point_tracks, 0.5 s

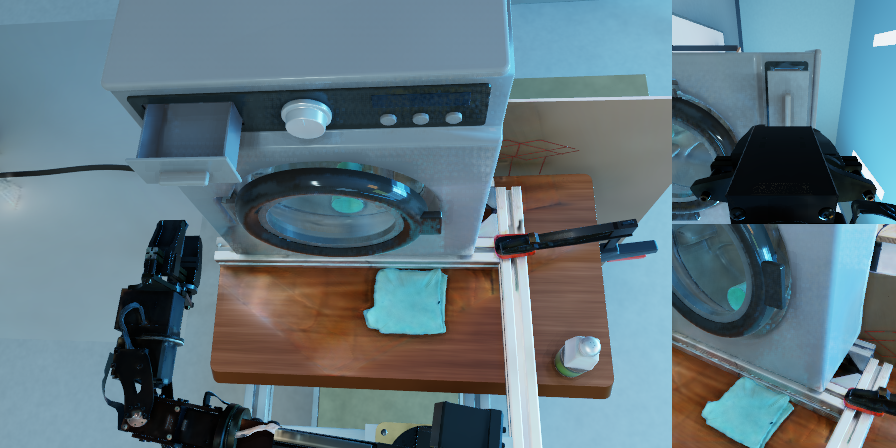R -147 15 574, 6 -93 37, -13 -37 -92, 34. Camera 938, -14 -38 -92
0: (158.8, 368.7, 0.530)
1: (190.0, 249.2, 0.599)
2: (169.0, 229.4, 0.549)

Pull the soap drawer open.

done
